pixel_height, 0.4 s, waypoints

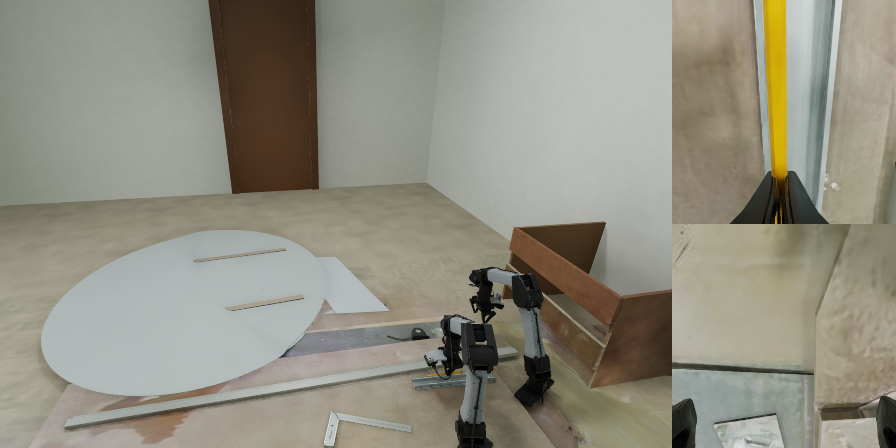R 719 1118 1420, 0 100 -2, 15 -2 -99, 88. L 455 1123 1069, 0 100 -1, -12 1 99, 6. Camera 1242, 0 40 92, 100 0 0

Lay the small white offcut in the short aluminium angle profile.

R509318160507502500501 L442372102500504500494
